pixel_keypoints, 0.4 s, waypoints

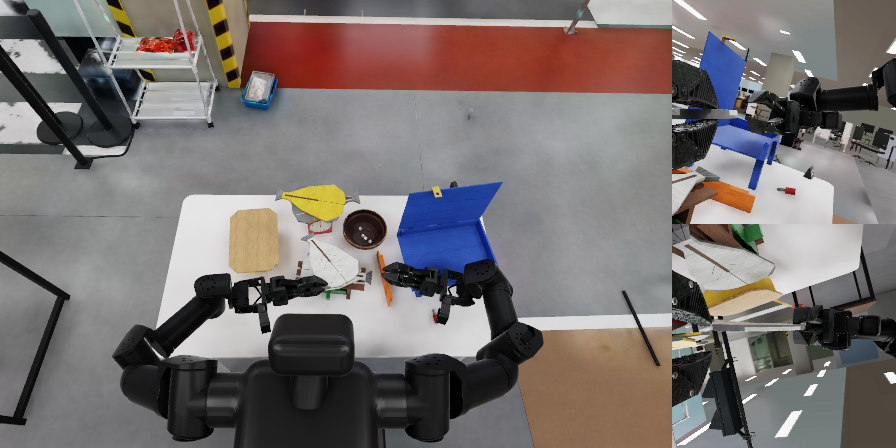R 153 149 1264, -97 -22 11, 7 -67 -73, 25. L -35 186 1240, 99 -13 11, 1 71 70, 9. Camera 1374, 2 -49 -87

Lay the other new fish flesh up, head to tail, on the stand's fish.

R601611472566584496571571487 L473626520504598537503594541
